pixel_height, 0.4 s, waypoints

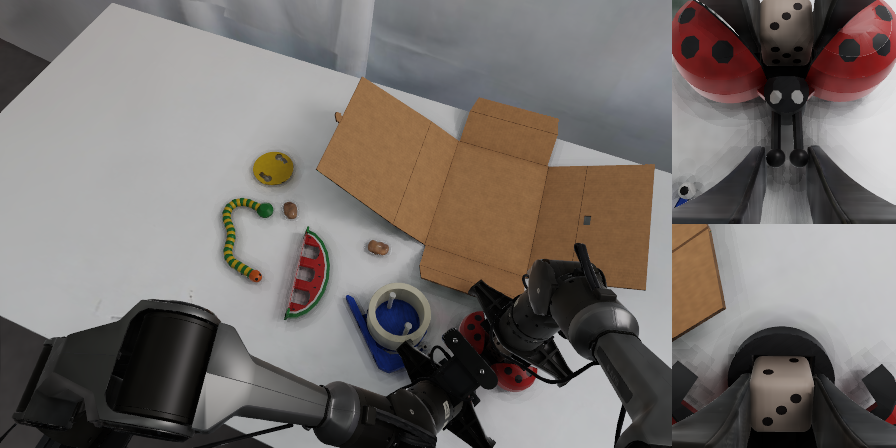R 244 702 195, 0 100 0, 61 0 -79, 29. L 178 714 146, 52 77 38, 59 0 -81, 22. Camera 732, 0 87 49, 100 0 0

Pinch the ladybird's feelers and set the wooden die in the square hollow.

R504347026498500499495 L461381019501500500501
